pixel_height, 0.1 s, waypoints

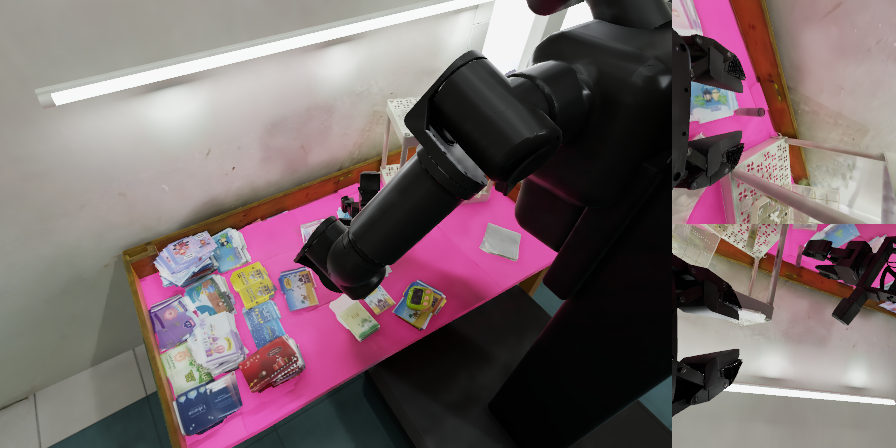R 277 579 849, -77 15 62, -22 -97 -5, 42. L 79 846 887, 0 44 90, 100 0 0, 56. Camera 919, 0 73 68, 100 0 0

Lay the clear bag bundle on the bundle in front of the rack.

R450140311498510517499 L363199072500500500499
